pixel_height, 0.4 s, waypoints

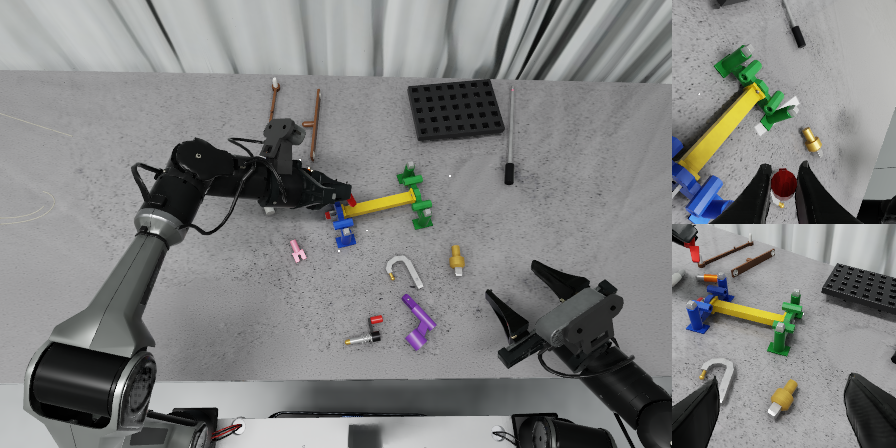R 248 580 143, -45 38 81, 85 -10 52, 68. L 6 595 293, 84 51 20, 54 -70 -46, 14. Camera 740, 0 93 37, 100 0 0

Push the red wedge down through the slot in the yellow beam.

R517284160500500500501 L335188138536522516486
